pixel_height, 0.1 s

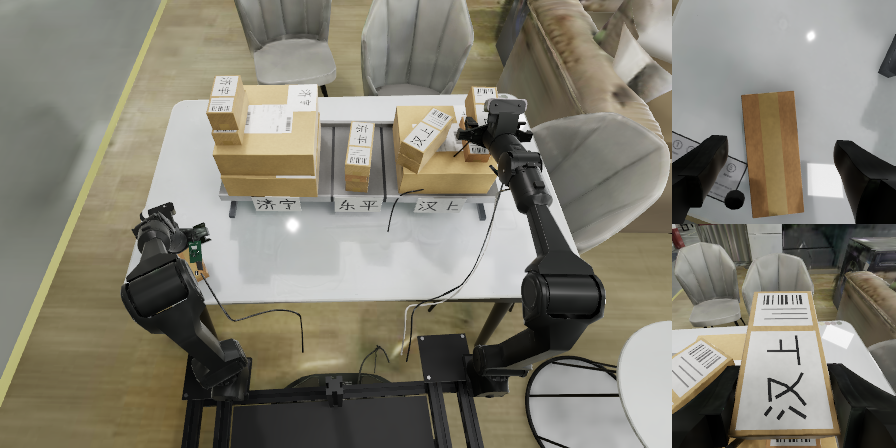R 345 635 636, 3 39 92, 100 0 -3, 60. L -407 880 441, -10 94 31, 93 -2 37, 83. Camera 954, -1 87 50, 100 1 0

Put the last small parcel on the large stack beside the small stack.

R488121323503501499489 L181244079503499504501
